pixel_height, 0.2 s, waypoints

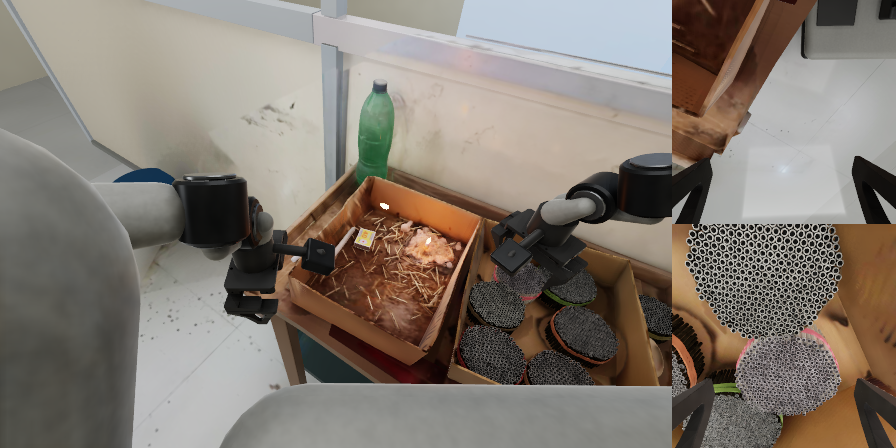R 335 484 354, 1 100 -1, -55 1 84, 89. L -110 452 282, 1 100 -1, -1 -1 -100, 89. Base. Camera 572, 0 72 69, 100 0 0

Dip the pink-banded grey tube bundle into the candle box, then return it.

R520272074500500500499 L266293120
